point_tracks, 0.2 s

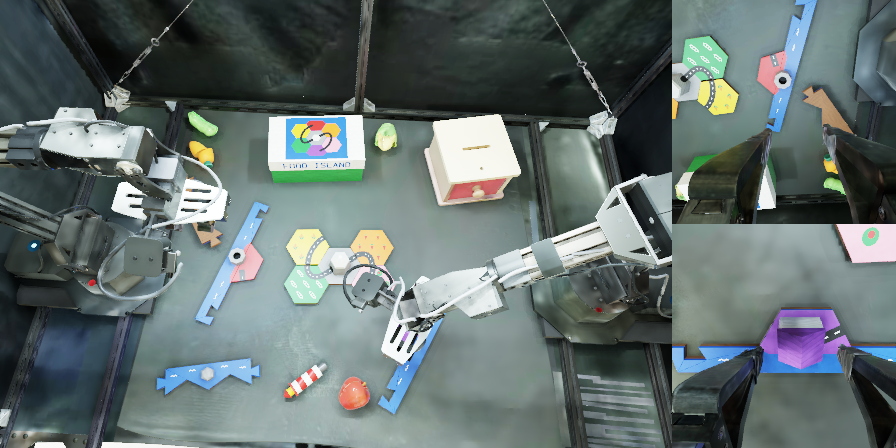R 134 204 836, -3 42 91, 52 -77 37, 58. L -222 3 698, -1 41 91, -100 -8 3, 40. Camera 890, 1 -41 -91
0: (420.2, 318.1, 0.727)
1: (397.7, 351.1, 0.821)
2: (417.0, 315.1, 0.850)
10: (168.6, 188.9, 0.589)
11: (175.5, 224.5, 0.699)
12: (213.1, 227.5, 0.697)

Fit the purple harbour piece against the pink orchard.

0: (418.9, 319.6, 0.736)
1: (397.5, 352.1, 0.830)
2: (417.1, 316.2, 0.859)
10: (168.4, 189.2, 0.588)
11: (175.3, 224.7, 0.699)
12: (213.3, 227.7, 0.697)
